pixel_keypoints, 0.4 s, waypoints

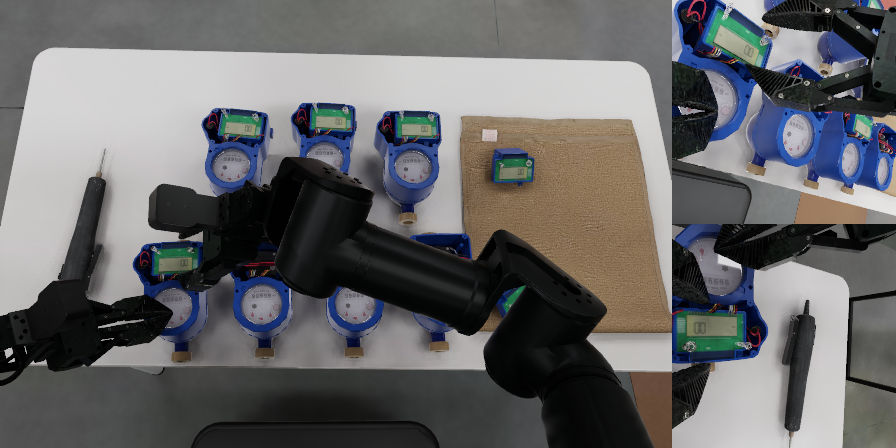R -229 49 862, -64 27 72, -5 -95 31, 56. L -250 133 837, 63 -3 77, 39 87 -28, 0. Camera 958, 3 -33 -94

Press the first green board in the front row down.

R373522480333565490334537473 L249661502331648503325629503
